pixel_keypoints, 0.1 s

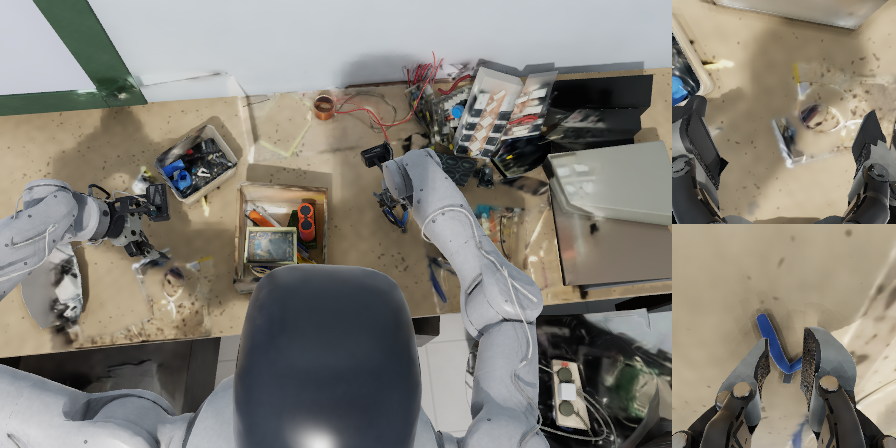R 138 -50 1353, -5 20 98, 92 -37 13, 23. L -354 19 1171, 55 15 82, 19 94 -29, 98. Camera 1306, 1 -31 -95

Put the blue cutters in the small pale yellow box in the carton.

R571450501554474502574469500 L278501500332553501326476499
